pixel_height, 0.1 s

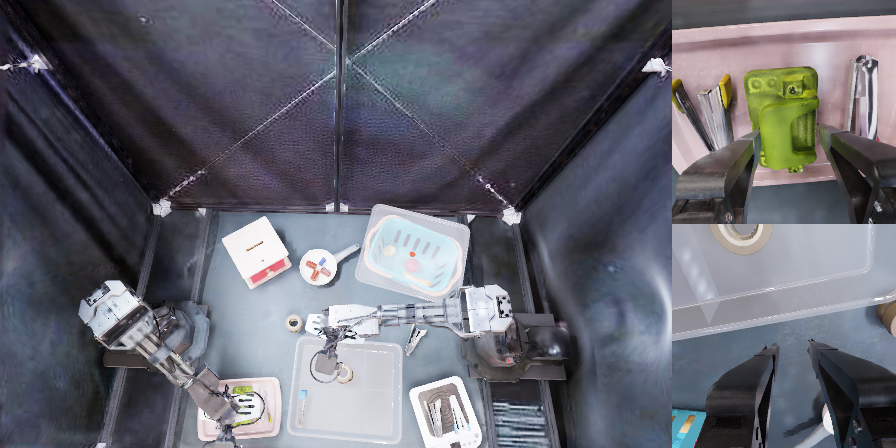R 15 1142 222, 2 100 0, -97 1 25, 22. L -250 1225 46, 0 100 1, -100 0 -4, 45. Camera 1250, 1 90 44, 100 -1 0

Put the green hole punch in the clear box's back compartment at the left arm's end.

R329308107500512501505 L237405051500500500455
